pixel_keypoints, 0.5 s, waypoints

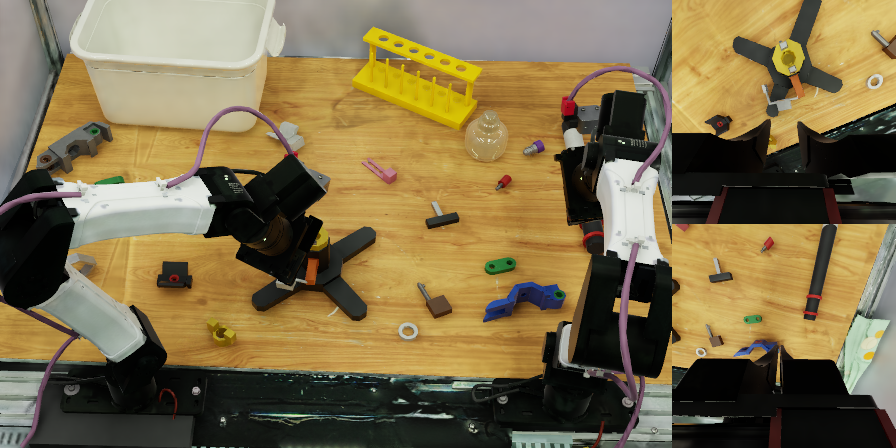R 351 -15 1376, -8 10 99, 99 -11 9, 0. L -83 64 1372, 23 18 96, 87 41 -28, 42. Camera 1199, 0 -64 -77

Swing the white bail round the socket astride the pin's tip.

R765470500729486500742483500 L424562507466578510425565507
